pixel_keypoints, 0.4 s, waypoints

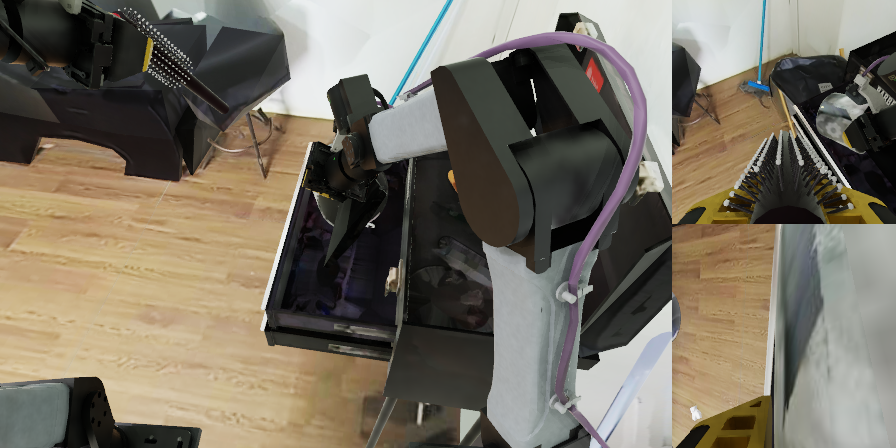R -30 -64 732, -44 17 88, 86 34 37, 9. L -216 -195 466, 45 -25 86, 82 50 -28, 13. Camera 571, 0 -62 -78

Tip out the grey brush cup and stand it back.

R521439473475431471485436471 L183209500309237504296226496
